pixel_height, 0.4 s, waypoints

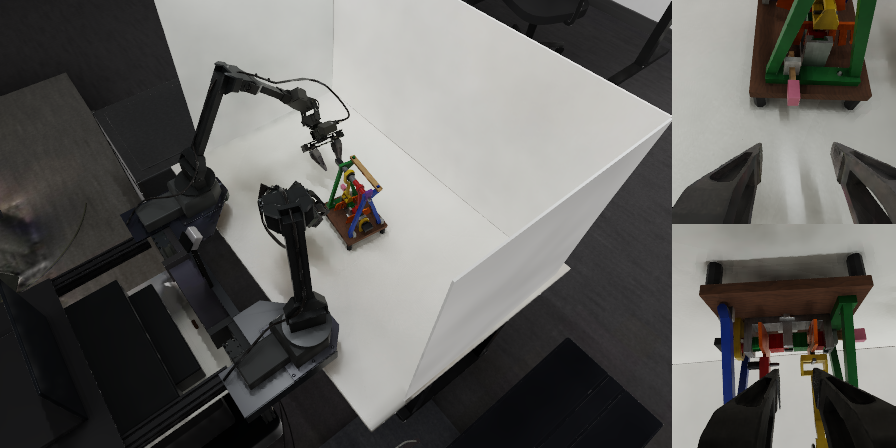R -36 1086 839, 62 70 35, -47 -3 88, 22. L -14 1125 1053, 39 65 -65, -86 0 -51, 49. Camera 1231, 0 81 58, 100 0 0

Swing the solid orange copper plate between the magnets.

R334217116508497481499 L332164106500500500501
